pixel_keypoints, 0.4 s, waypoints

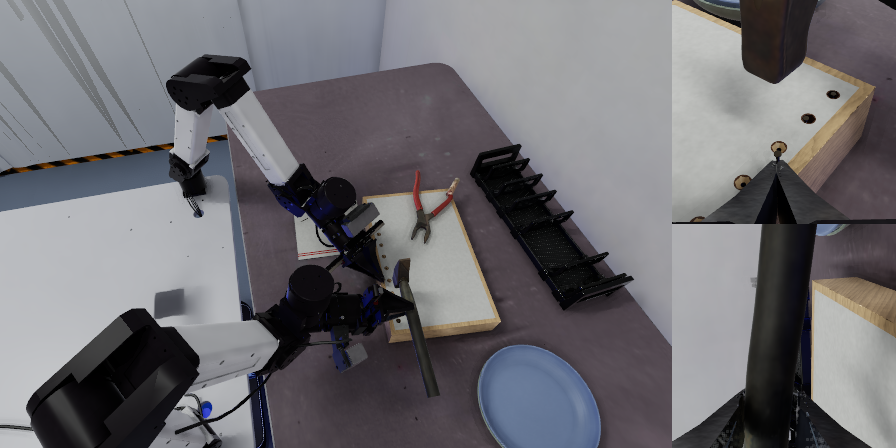R 117 142 613, 97 1 24, -21 52 83, 21. L 85 105 719, 65 76 -3, -70 58 -42, 0. Camera 719, 0 -57 -82

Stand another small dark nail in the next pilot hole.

R500630500571622515566628486 L510516489547590486552582483
